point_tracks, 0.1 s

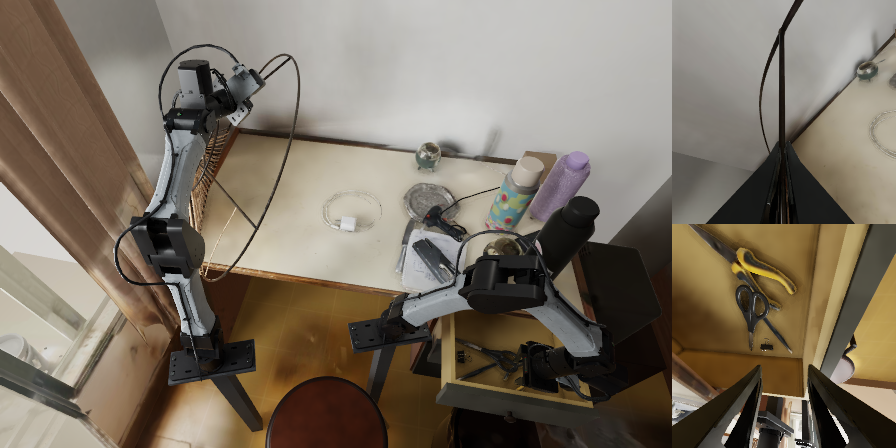R 451 362 942, -20 48 86, -20 84 -51, 48. L -212 -326 947, 43 -51 75, 62 77 16, 6. Camera 969, 0 -63 -78
0: (553.1, 363.7, 0.839)
1: (519.2, 357.7, 0.960)
2: (520.5, 386.3, 0.925)
10: (217.9, 105.1, 0.857)
11: (253.5, 96.1, 0.949)
12: (246.6, 87.5, 0.945)

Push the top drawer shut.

0: (564.3, 372.4, 0.817)
1: (530.4, 361.5, 0.940)
2: (531.4, 391.5, 0.910)
10: (217.5, 105.7, 0.860)
11: (252.7, 95.8, 0.951)
12: (247.4, 89.1, 0.948)
